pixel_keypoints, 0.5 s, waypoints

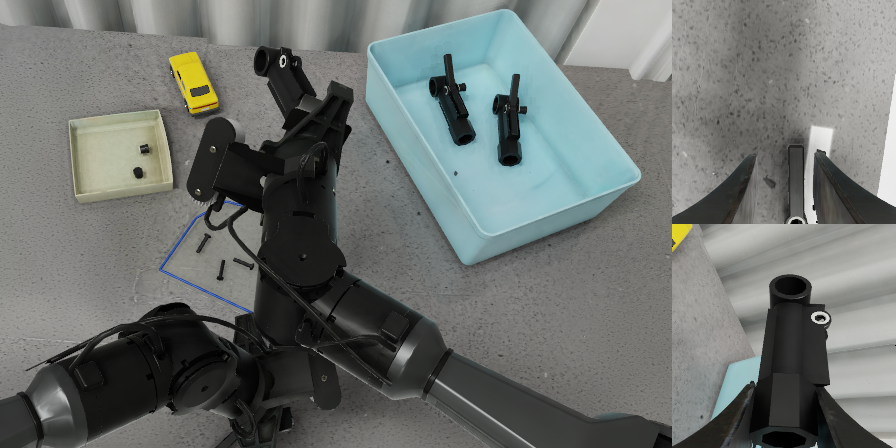R -29 -95 605, 0 -66 75, 44 -68 -59, 30. L -60 186 661, 25 41 88, 18 87 -46, 27. Camera 714, 11 -50 -86

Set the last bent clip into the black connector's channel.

R464468497468358481477334510 L401756552444820545439760542
